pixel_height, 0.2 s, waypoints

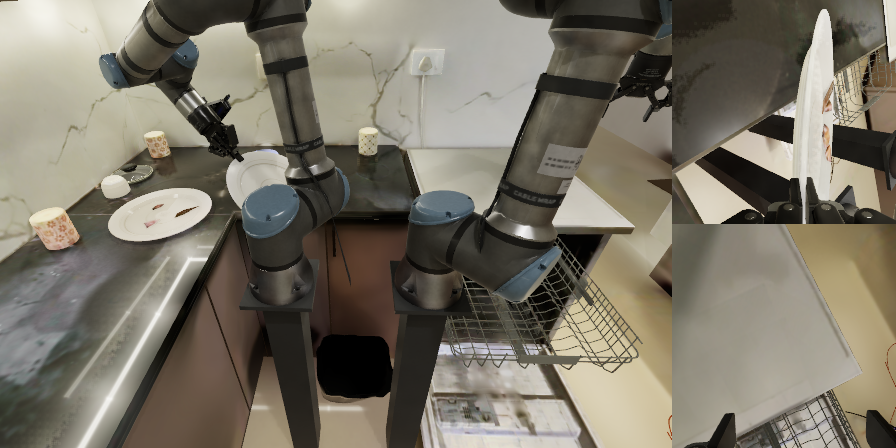R 739 294 867, 10 98 18, 88 0 -47, 88. L -302 406 924, 61 75 -26, 68 -67 -30, 6. Camera 581, -1 58 82, 100 3 0

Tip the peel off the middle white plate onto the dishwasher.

R624119286500501500500 L242153196505500511494
